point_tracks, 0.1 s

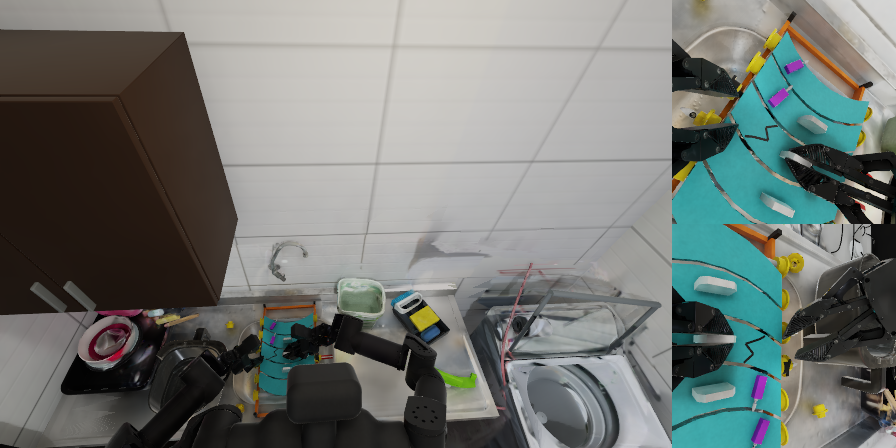R -200 533 1243, -72 52 45, -9 -72 69, 8. L -317 530 1232, 29 26 92, 59 71 -38, 32. Camera 1352, 3 -70 -72
0: (307.0, 344.1, 1.189)
1: (287.0, 357.7, 1.234)
2: (287.1, 350.8, 1.253)
10: (240.7, 359.2, 1.121)
11: (261.0, 360.2, 1.222)
12: (254.7, 349.1, 1.242)

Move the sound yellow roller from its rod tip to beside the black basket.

0: (306.9, 344.1, 1.189)
1: (287.0, 356.7, 1.237)
2: (287.1, 351.8, 1.250)
10: (241.1, 357.7, 1.114)
11: (257.4, 363.0, 1.213)
12: (253.1, 349.2, 1.235)
